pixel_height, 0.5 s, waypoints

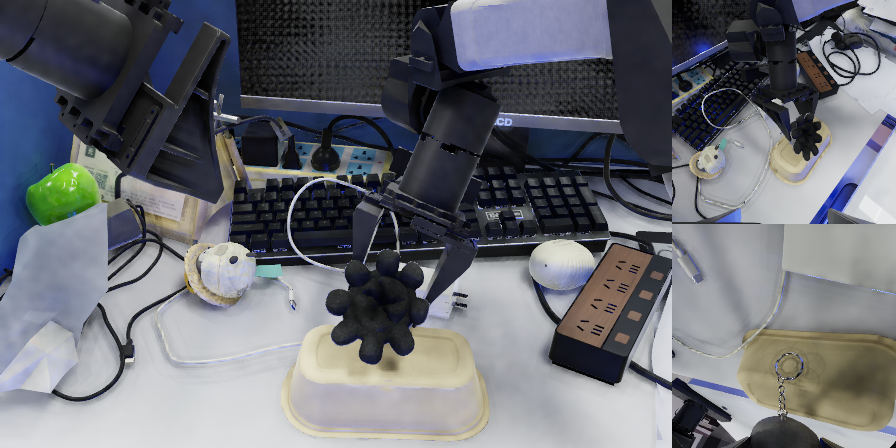R 43 442 583, -38 86 -35, 92 30 -26, 57. L -108 275 513, 63 63 46, 59 0 -81, 74. Camera 541, 0 53 85, 100 0 0

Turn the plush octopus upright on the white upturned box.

R374227164569474550494 L180169266500500499500
